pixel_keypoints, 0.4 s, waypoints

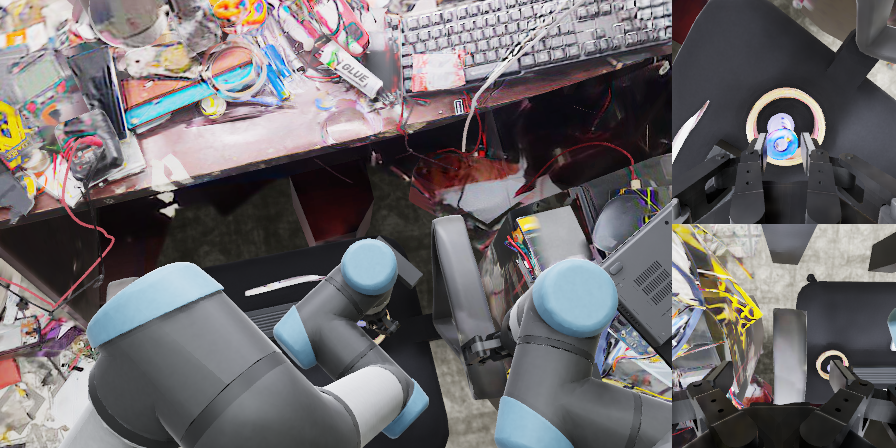R 230 163 1023, 0 33 94, -98 20 -7, 85. L 46 152 1334, 0 33 94, 73 65 -23, 30. Camera 1157, 0 -33 -94

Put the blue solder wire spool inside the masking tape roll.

R698660500716675500635701500 L530610514532643515522630510
